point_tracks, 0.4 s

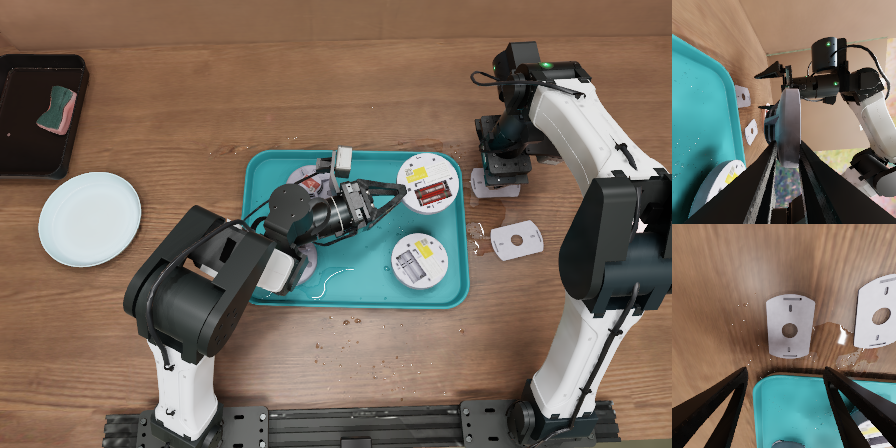R 275 -103 820, 2 31 95, 6 95 -31, 77. L 98 -47 728, 94 -31 11, 4 -22 -97, 22. Camera 809, -1 -33 -94
0: (514.6, 132.2, 0.706)
1: (486.8, 141.6, 0.835)
2: (495.7, 191.3, 0.805)
10: (326.1, 217.7, 0.715)
11: (400.6, 190.0, 0.707)
12: (396.1, 197.6, 0.748)

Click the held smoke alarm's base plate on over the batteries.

0: (514.0, 138.9, 0.721)
1: (486.2, 149.6, 0.851)
2: (494.7, 198.5, 0.817)
10: (326.1, 217.8, 0.715)
11: (399.4, 192.2, 0.718)
12: (397.2, 195.8, 0.738)
